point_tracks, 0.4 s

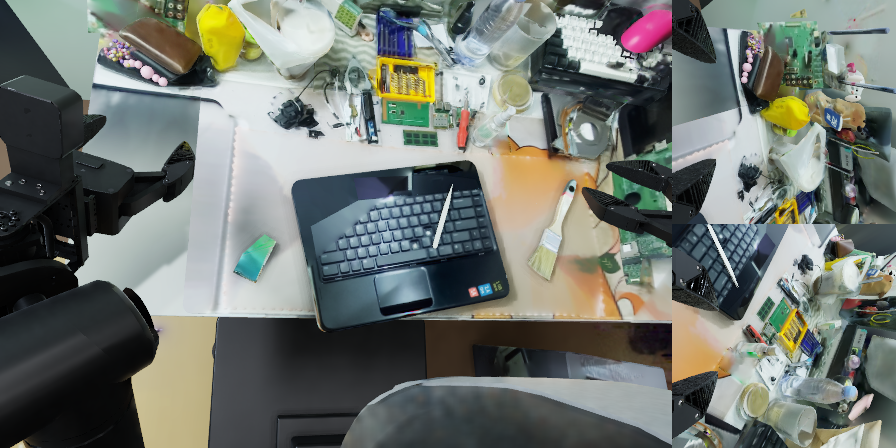R 396 -68 658, -62 -48 62, 75 -59 30, 61. L -229 -116 534, 10 -61 78, 95 29 11, 92. Camera 707, 20 -22 -95
0: (688.3, 215.9, 0.584)
1: (583.3, 194.1, 0.646)
2: (613.8, 164.0, 0.670)
10: (96.0, 181.7, 0.439)
11: (193.5, 143.4, 0.540)
12: (101.8, 114.4, 0.528)

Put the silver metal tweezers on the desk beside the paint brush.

0: (672.7, 203.7, 0.598)
1: (568.2, 203.8, 0.653)
2: (586.5, 163.0, 0.678)
